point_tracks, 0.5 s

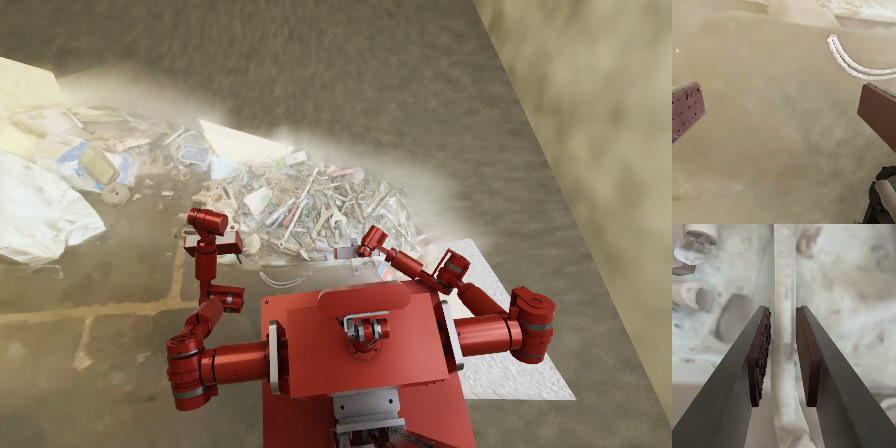R 62 116 1478, -10 9 99, 99 -7 11, 14. L -383 130 1261, 2 50 87, 100 -9 3, 94. Camera 1395, -2 -45 -89
0: (355.8, 252.0, 1.359)
1: (347.1, 252.7, 1.476)
2: (355.4, 252.1, 1.480)
10: (215.4, 246.0, 1.157)
11: (242.4, 259.7, 1.263)
12: (209.5, 262.8, 1.260)

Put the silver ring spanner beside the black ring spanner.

0: (358.8, 253.5, 1.352)
1: (350.9, 254.7, 1.468)
2: (355.7, 254.0, 1.471)
10: (215.4, 246.0, 1.157)
11: (242.4, 259.8, 1.263)
12: (209.5, 262.9, 1.259)
